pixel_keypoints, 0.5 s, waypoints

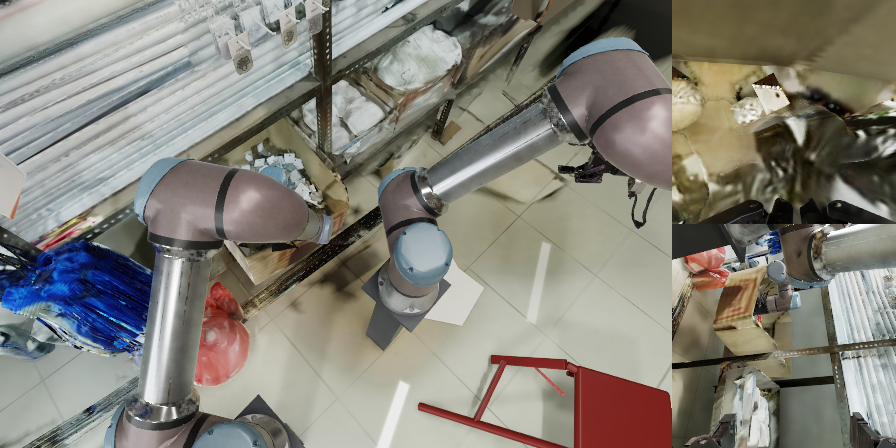R 573 -174 960, -93 -16 33, -16 -63 -76, 87. L -173 21 1282, -2 46 89, -74 59 -32, 0. Camera 1160, 0 -47 -88

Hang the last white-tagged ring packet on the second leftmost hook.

R781405500719423503733370497 L455473510456504508463496510
